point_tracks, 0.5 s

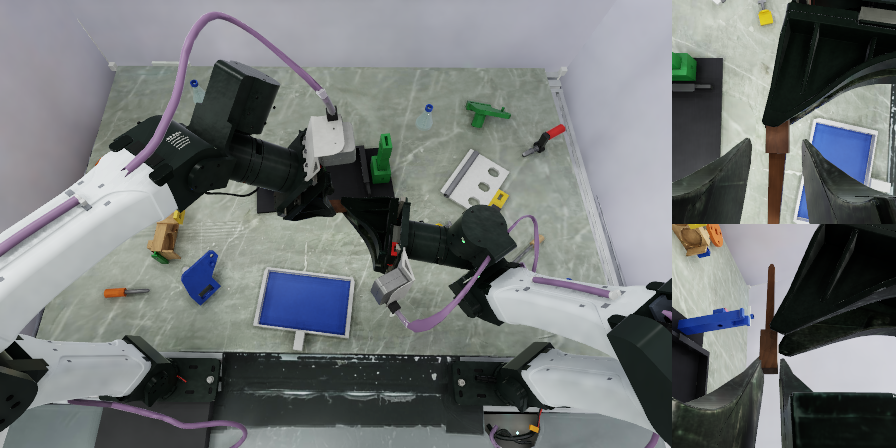R 18 -24 568, -98 -18 3, 8 -56 -83, 11. L -9 -37 552, 82 18 55, 10 89 -44, 36. Camera 720, 0 -39 -92
0: (424.4, 222.5, 0.564)
1: (346.4, 214.5, 0.581)
2: (348.4, 202.5, 0.555)
10: (255.0, 180.0, 0.486)
11: (331.8, 216.1, 0.539)
12: (328.4, 183.6, 0.564)

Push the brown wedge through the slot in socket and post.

0: (425.3, 222.6, 0.562)
1: (347.3, 212.3, 0.573)
2: (348.6, 204.8, 0.556)
10: (206.1, 164.9, 0.454)
11: (294.4, 202.1, 0.506)
12: (291.3, 168.7, 0.531)
